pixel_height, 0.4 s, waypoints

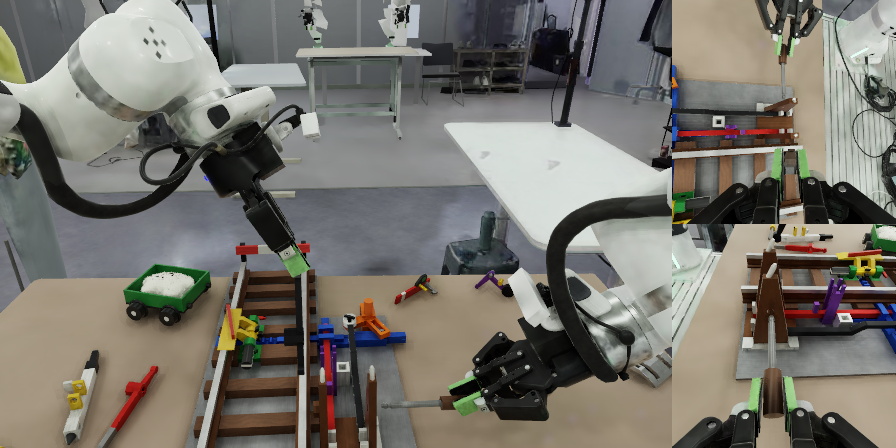R 157 472 474, -87 50 -4, -4 0 100, 17. L -50 303 523, 52 80 -30, 5 -38 -92, 11. Camera 557, 0 43 90, 100 1 0

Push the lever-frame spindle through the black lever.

R455398086501500499483 L297265254500500500489
